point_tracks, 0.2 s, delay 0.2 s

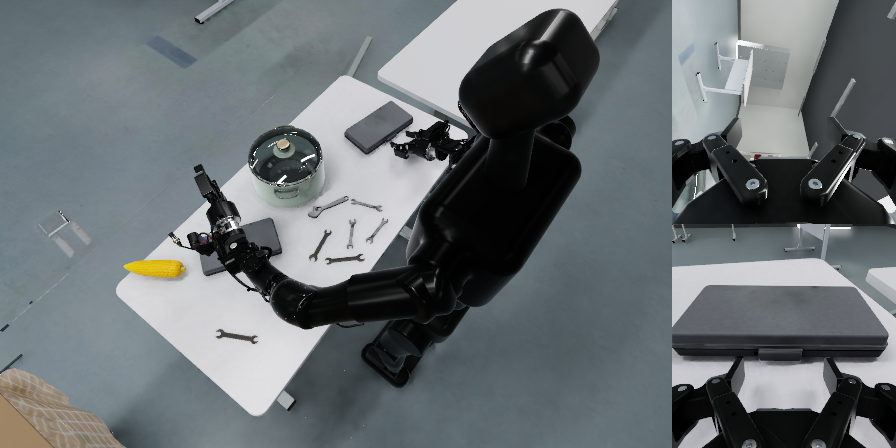R 229 -308 1432, -59 -39 71, 76 -57 31, 76. L -344 -132 1038, -46 -82 35, -9 -35 -93, 87. Camera 1113, -1 -50 -86
0: (424.0, 147.2, 1.347)
1: (389.8, 145.7, 1.417)
2: (408.5, 132.3, 1.447)
10: (221.1, 210.6, 0.996)
11: (196.3, 163.8, 0.988)
12: (212.8, 182.8, 1.088)

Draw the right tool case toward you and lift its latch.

0: (420.6, 149.0, 1.362)
1: (386.9, 147.2, 1.431)
2: (405.5, 134.0, 1.462)
